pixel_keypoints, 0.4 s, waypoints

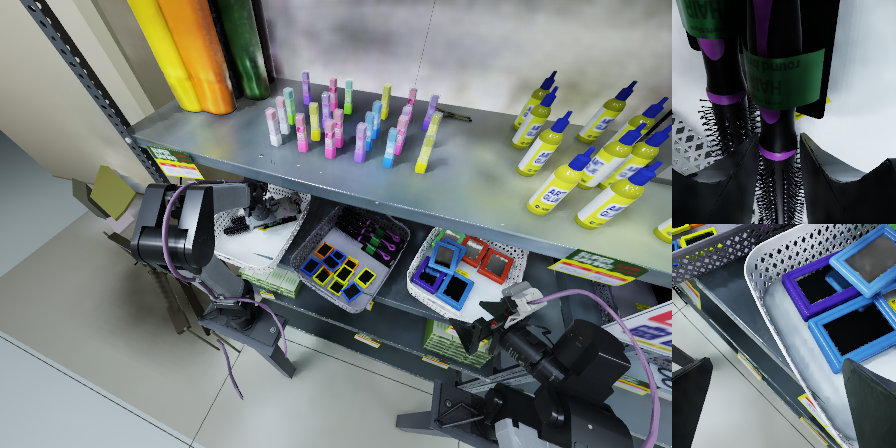R 295 196 556, -39 -46 80, 91 -32 26, 87. L -264 -5 850, -2 23 97, 30 93 -22, 26. Camera 700, 0 -62 -79

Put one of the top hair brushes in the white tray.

R685704500612648499651617502 L411482513424501514423492508
